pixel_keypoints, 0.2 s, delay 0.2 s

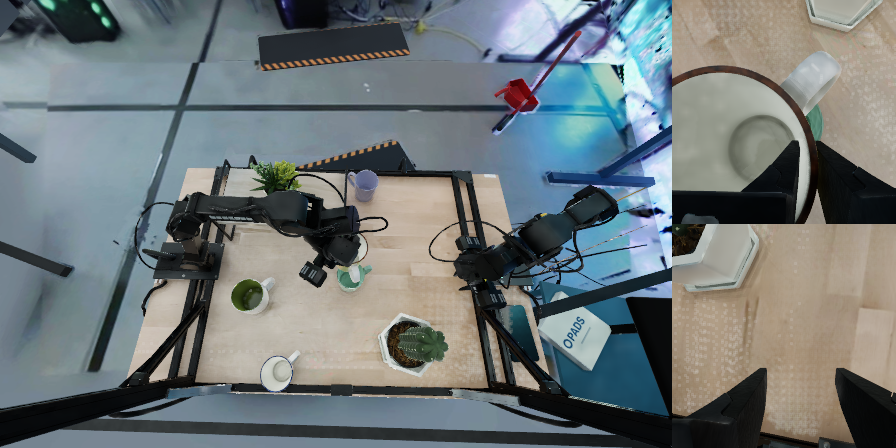R 335 155 747, -33 53 78, -12 -84 52, 36. L 14 97 715, 41 54 74, -54 79 -29, 7. Camera 932, 0 -41 -91

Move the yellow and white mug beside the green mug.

R658557500628603497619569503 L503504512521544509524535505
